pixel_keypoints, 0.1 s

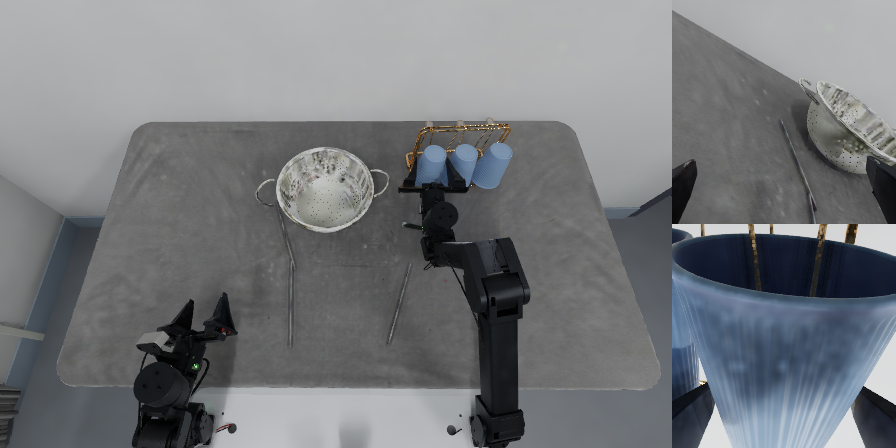R 248 -162 913, 4 -96 28, -100 -2 6, 76. L -264 160 720, 11 -81 58, 84 -23 -49, 99. Camera 870, -1 -44 -90

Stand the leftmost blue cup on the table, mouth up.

R597470504612406505578405504
